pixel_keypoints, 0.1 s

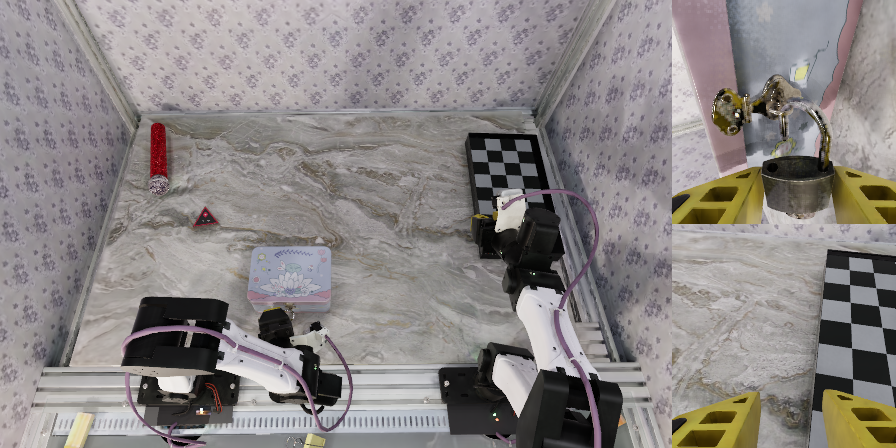R 323 -12 947, -12 -50 86, 99 -13 6, 30. L -129 203 935, -22 -46 86, 10 87 49, 31. Camera 952, -1 -51 -86

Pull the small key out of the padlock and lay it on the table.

R675537499635494497661488499 L444705498440643487438634503
